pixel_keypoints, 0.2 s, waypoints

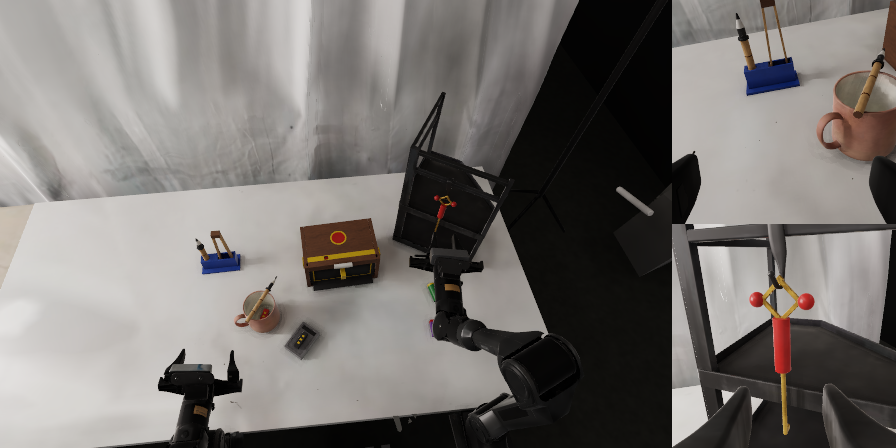R 257 35 983, 9 -81 58, 100 7 -6, 42. L -280 290 904, -7 -55 83, 99 7 14, 100. Camera 1057, -1 -57 -82

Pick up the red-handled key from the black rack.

R610565525594500523617502525
